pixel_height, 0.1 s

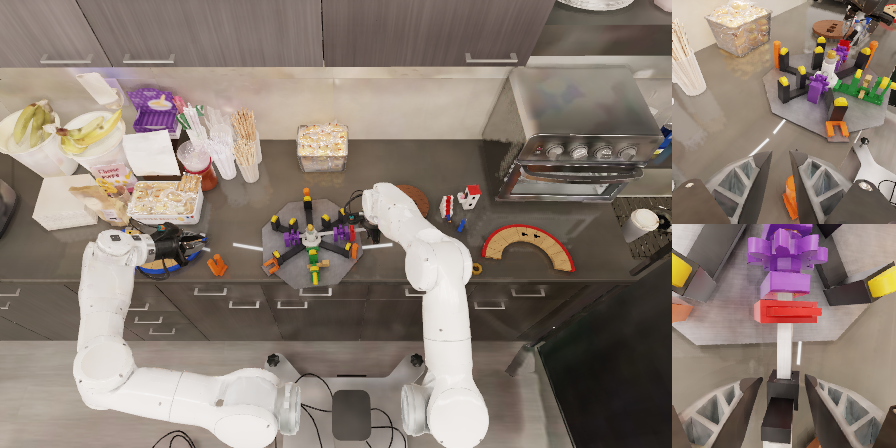R 98 1183 692, -9 97 24, -13 -25 96, 32. L -393 1058 583, 61 62 49, 61 2 -79, 14. Camera 1234, 0 86 51, 100 1 0

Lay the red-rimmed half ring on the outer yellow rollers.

R368228052500500499501 L203240176500500500501
